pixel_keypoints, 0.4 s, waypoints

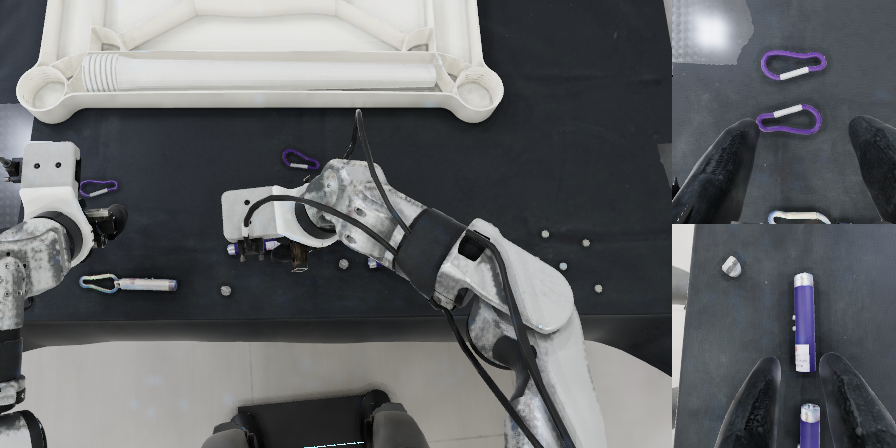R -67 21 704, -47 30 83, -14 -95 27, 22. L -277 -11 698, -6 -24 97, 100 -5 4, 54. Camera 719, 3 -26 -96

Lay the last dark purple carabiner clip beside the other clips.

R541481465481547471483488473 L283499490351456488289451492
